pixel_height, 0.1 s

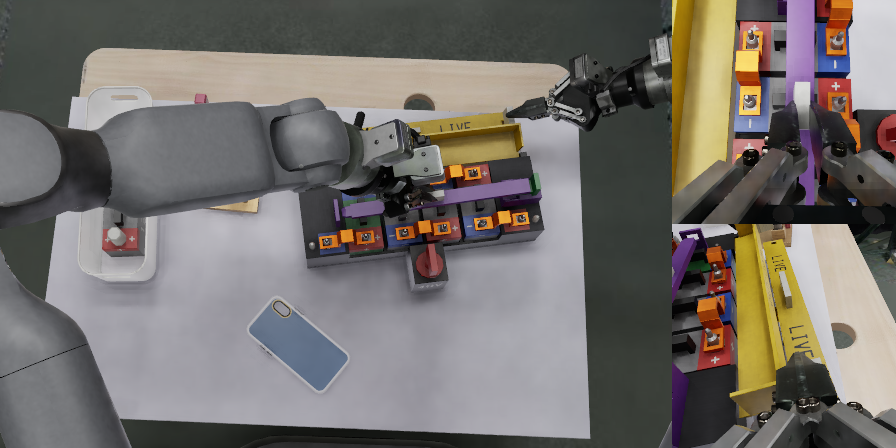R 251 1127 468, -85 52 -3, -3 1 100, 0. L 132 1111 342, 57 82 6, 12 -1 -99, 9. Camera 1230, 0 97 26, 100 0 0

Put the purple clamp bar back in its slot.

R511115103500500500500 L427195118500500500491
